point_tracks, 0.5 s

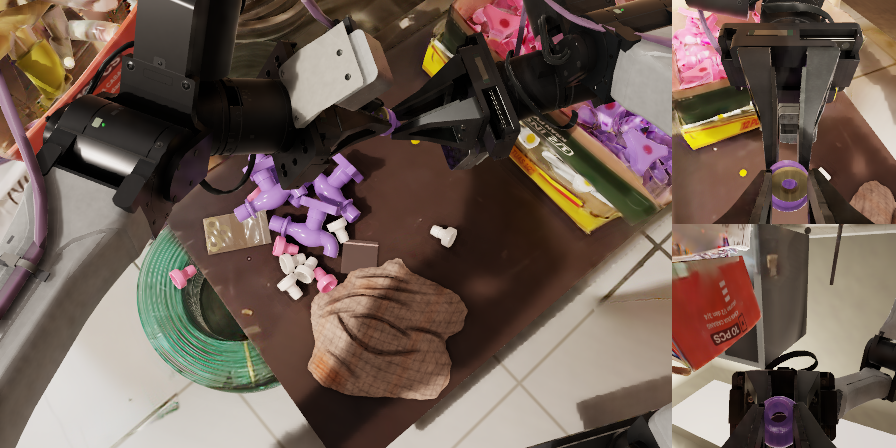R 61 -93 565, -96 28 -1, 27 92 -30, 12. L 31 -93 534, 84 -9 53, 29 91 -29, 16. Camera 753, 2 -30 -95
0: (528.4, 85.4, 0.566)
1: (397.3, 106.7, 0.570)
2: (408.0, 137.5, 0.561)
10: (243.6, 116.4, 0.471)
11: (377.9, 134.5, 0.529)
12: (365.3, 98.7, 0.540)

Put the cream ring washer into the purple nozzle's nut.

0: (528.4, 85.2, 0.566)
1: (398.3, 109.5, 0.569)
2: (406.9, 134.2, 0.561)
10: (243.8, 116.8, 0.471)
11: (380.4, 141.3, 0.528)
12: (363.0, 92.4, 0.542)
